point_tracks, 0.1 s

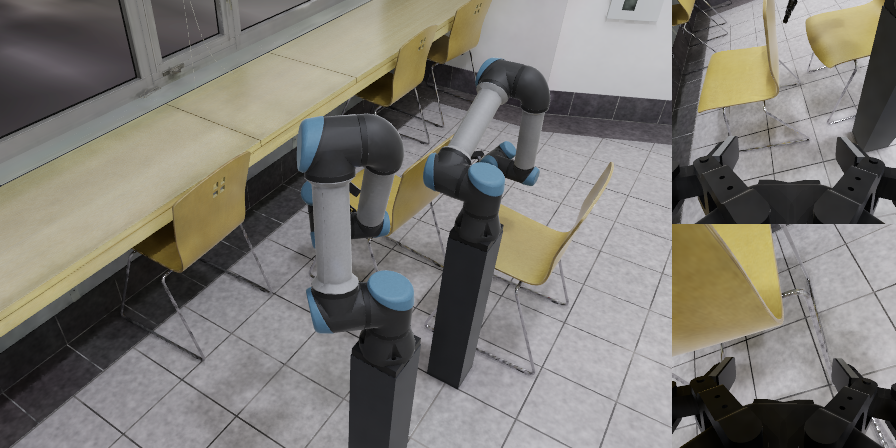R 539 -169 2552, -55 45 70, 73 -15 67, 85. L 46 -46 1875, 37 15 91, 69 61 -38, 85. Camera 1249, 0 -78 -62
0: (478.8, 171.1, 2.468)
1: (451.9, 186.6, 2.517)
2: (466.0, 184.1, 2.587)
10: (336.4, 202.7, 1.765)
11: (361.9, 219.6, 1.854)
12: (339.1, 199.9, 1.895)

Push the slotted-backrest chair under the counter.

0: (467.5, 192.4, 2.432)
1: (439.7, 206.1, 2.484)
2: (452.8, 199.6, 2.556)
